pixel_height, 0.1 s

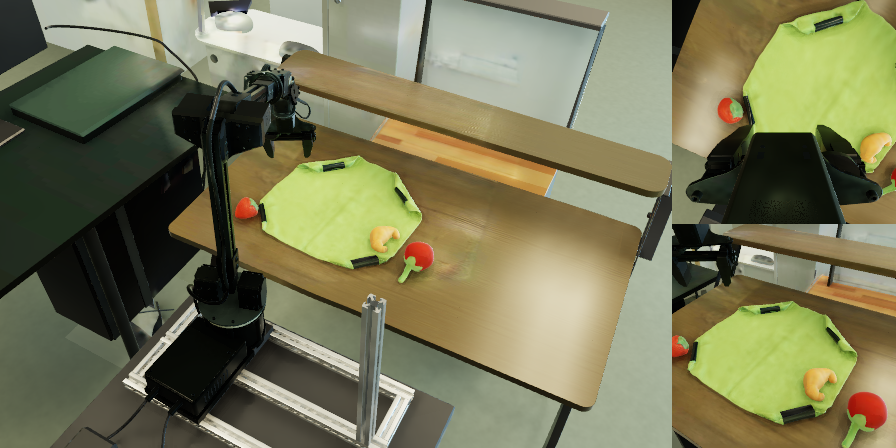R -83 693 909, 3 98 20, 100 -3 -1, 56. Camera 858, 0 70 72, 100 0 0

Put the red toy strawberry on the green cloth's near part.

R286152157499508502500
